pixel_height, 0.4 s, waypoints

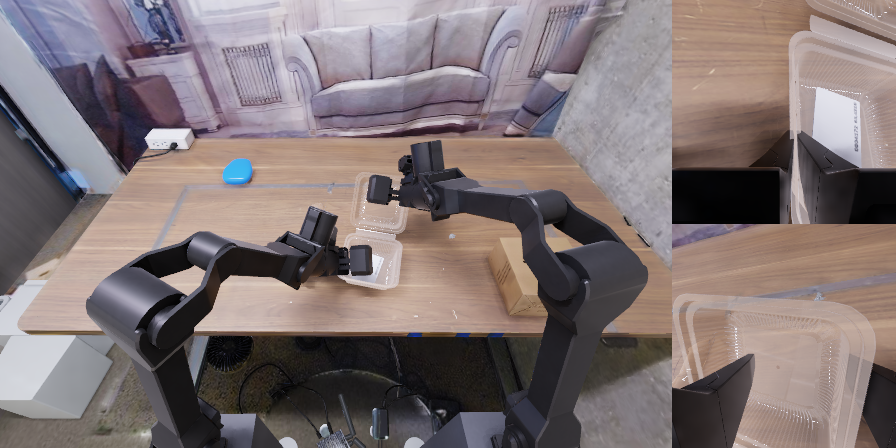R 140 519 581, -24 63 74, 96 27 7, 60. L 10 600 437, 42 73 54, 91 -36 -22, 0. Camera 633, -1 73 68, 100 1 0

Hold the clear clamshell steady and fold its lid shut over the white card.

R394198139503491480499 L343262034500500499499
